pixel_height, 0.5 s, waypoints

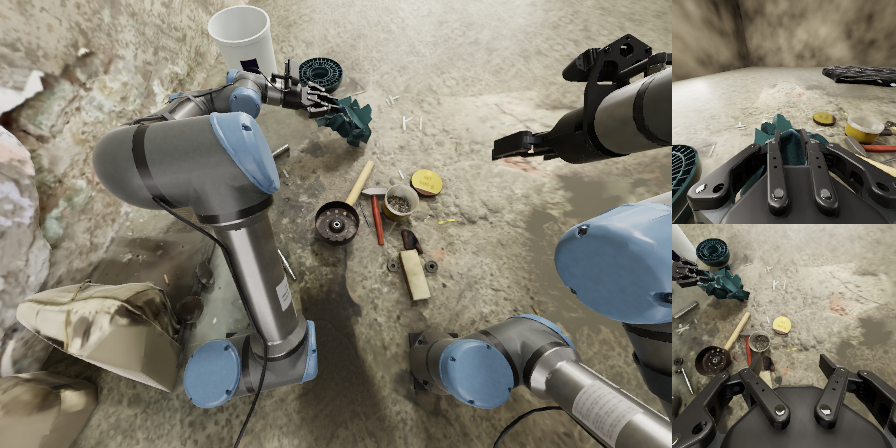R 338 368 298, 3 89 45, 100 -2 -2, 88. L -6 580 676, 95 30 9, 9 1 -100, 32. Camera 769, 0 92 40, 100 0 0

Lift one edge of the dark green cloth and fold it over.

L330112164498501510468
